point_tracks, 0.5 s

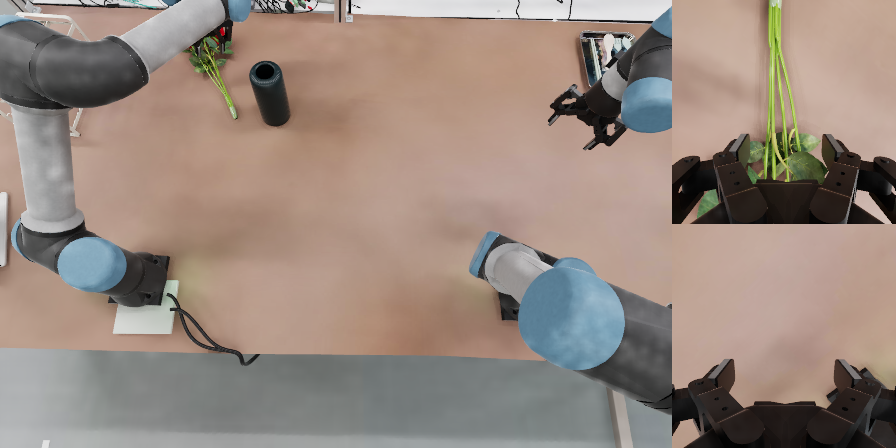R 530 -205 817, -1 34 94, 72 66 -23, 85. L -394 -544 1129, -24 46 86, -85 33 -41, 62. Camera 1018, 0 -31 -95
0: (608.0, 98.2, 0.704)
1: (549.9, 120.1, 0.829)
2: (590.1, 147.8, 0.805)
10: (207.5, 13.5, 1.026)
11: (197.0, 52.1, 1.112)
12: (223.0, 48.6, 1.146)

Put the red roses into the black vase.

10: (207.7, 28.7, 1.101)
11: (196.1, 65.3, 1.180)
12: (223.2, 61.2, 1.221)
